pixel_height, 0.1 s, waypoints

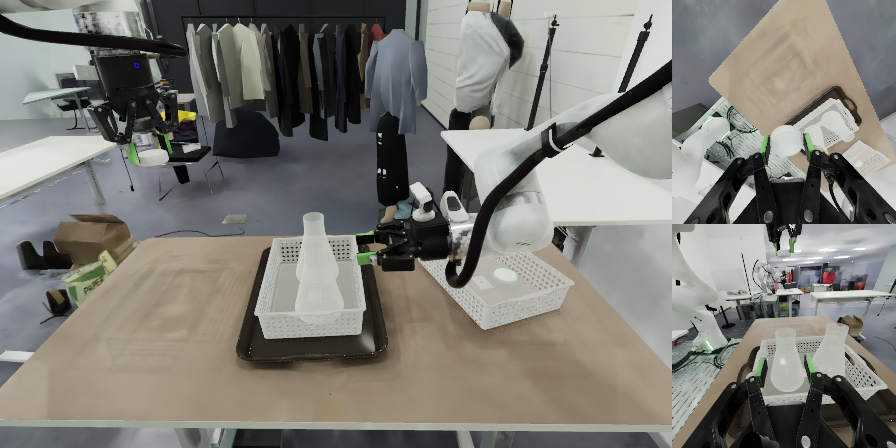R 32 384 610, -99 10 3, 2 -3 100, 59. L -338 186 635, 1 100 0, 60 0 80, 53. Camera 553, -2 47 88, 100 4 0

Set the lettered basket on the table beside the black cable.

R383252163502496490477 L129161355500507501460
